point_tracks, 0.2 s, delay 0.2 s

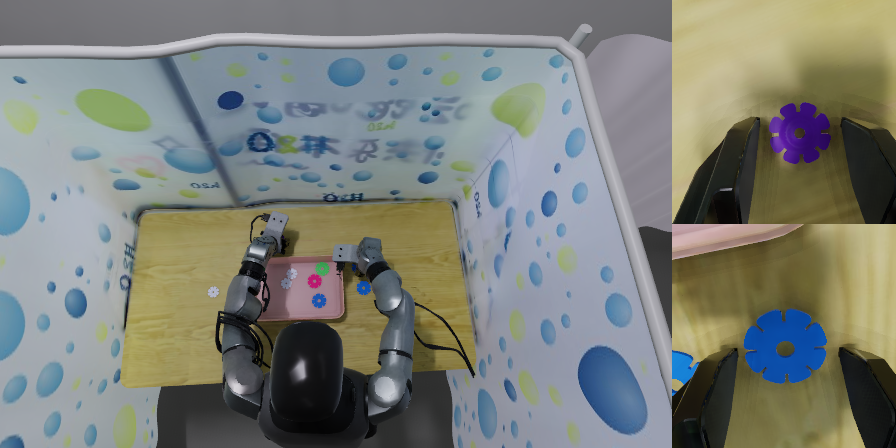R 72 123 1154, -10 35 93, 17 -92 37, 50. L -168 45 1179, 15 -12 98, 94 33 -10, 40. Camera 1134, 2 -36 -93
0: (367.8, 254.4, 1.043)
1: (358.7, 277.1, 1.142)
2: (362.1, 254.6, 1.167)
10: (267.7, 245.7, 1.061)
11: (289.6, 242.2, 1.176)
12: (271.2, 235.6, 1.182)

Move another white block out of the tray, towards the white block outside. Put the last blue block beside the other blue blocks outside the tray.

0: (368.9, 251.9, 1.023)
1: (359.7, 275.2, 1.122)
2: (363.1, 252.3, 1.148)
10: (266.6, 242.6, 1.040)
11: (288.8, 239.3, 1.155)
12: (270.2, 232.5, 1.161)
